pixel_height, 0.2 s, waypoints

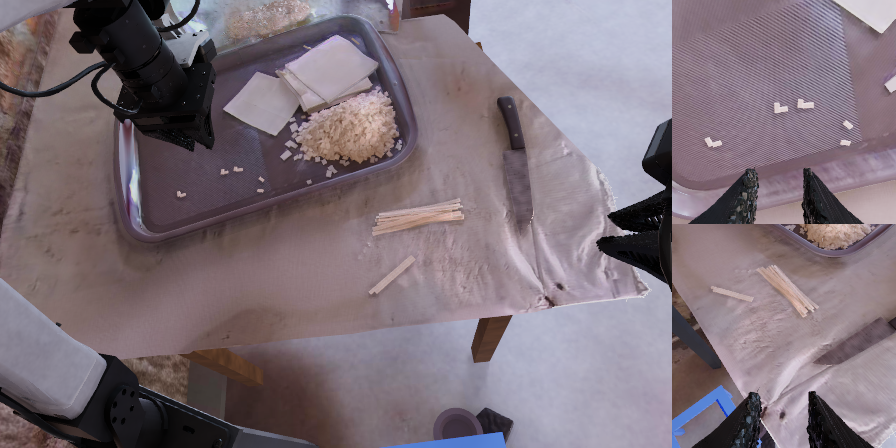R 163 392 170, -66 63 41, 54 1 84, 25. L -252 448 360, 0 100 -1, 100 0 -6, 25. Camera 536, -16 88 45, 98 18 0

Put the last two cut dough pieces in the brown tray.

R621234144499500500501 L196136094501500500501
